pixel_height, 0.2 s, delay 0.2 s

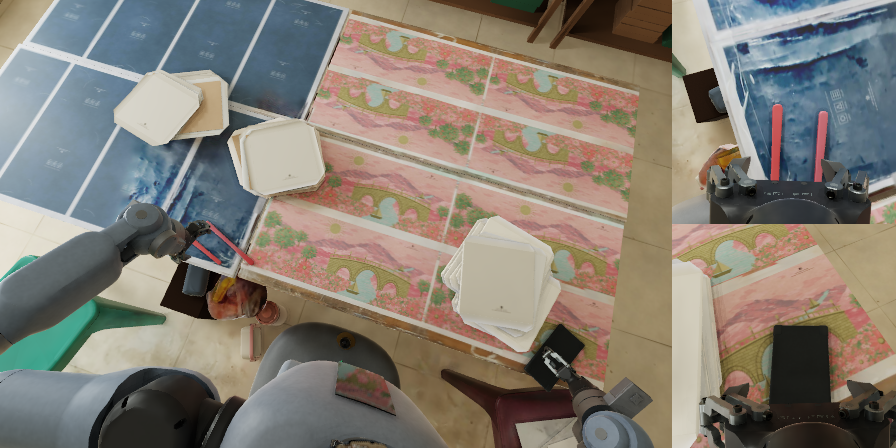R 582 938 -80, 30 88 37, 74 3 -67, 103. L -361 932 218, -1 99 13, 61 -9 79, 79. Camera 994, 1 96 29, 100 -1 0

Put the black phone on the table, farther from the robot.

R560359041495504501500 L200245062500500500501
